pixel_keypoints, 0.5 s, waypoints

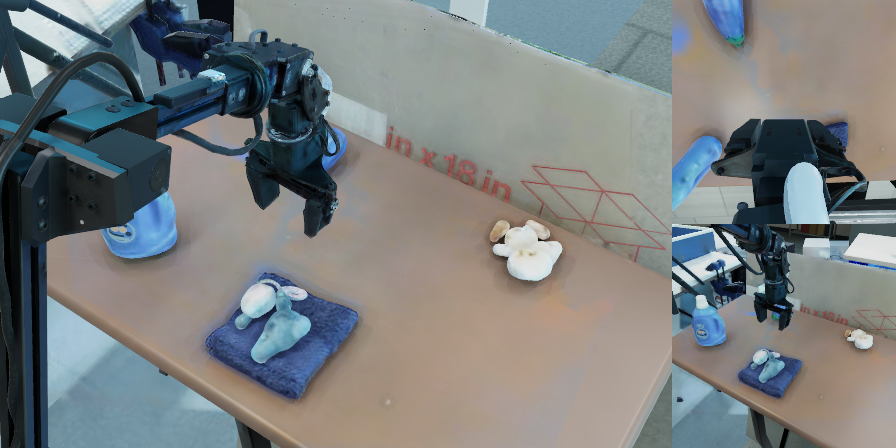R -42 -15 822, 0 70 71, 79 44 -43, 50. Camera 655, 0 -69 -72

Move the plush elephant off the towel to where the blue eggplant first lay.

R423482381400601398464669390
